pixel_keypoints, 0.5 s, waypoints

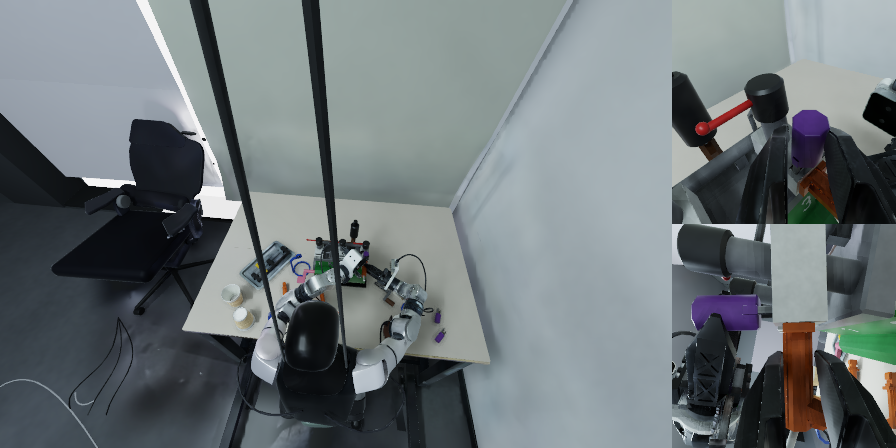R 113 164 956, -82 -50 26, 0 47 88, 17. L 107 115 927, 70 -41 58, 66 67 -33, 19. Camera 1026, 2 -63 -77

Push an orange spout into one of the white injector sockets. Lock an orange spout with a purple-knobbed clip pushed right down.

R558591500530563508529566492 L507573511531551514527545507
